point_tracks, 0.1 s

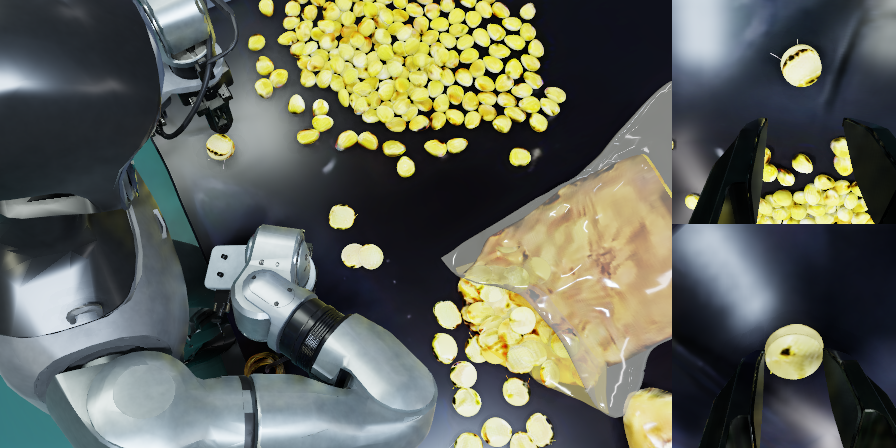R -53 87 696, 0 33 94, 18 -93 32, 31. L -149 -137 689, 0 33 95, -49 -82 28, 42. Camera 704, 0 -32 -95
0: (285.0, 270.1, 0.583)
1: (289.0, 314.8, 0.687)
2: (297.6, 274.8, 0.704)
10: (190.5, 51.9, 0.575)
11: (203.6, 92.9, 0.697)
12: (225.3, 132.0, 0.680)

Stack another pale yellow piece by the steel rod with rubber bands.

0: (285.0, 269.4, 0.583)
1: (288.8, 312.6, 0.688)
2: (296.5, 275.4, 0.704)
10: (190.4, 51.9, 0.575)
11: (203.7, 93.1, 0.697)
12: (225.2, 131.8, 0.680)
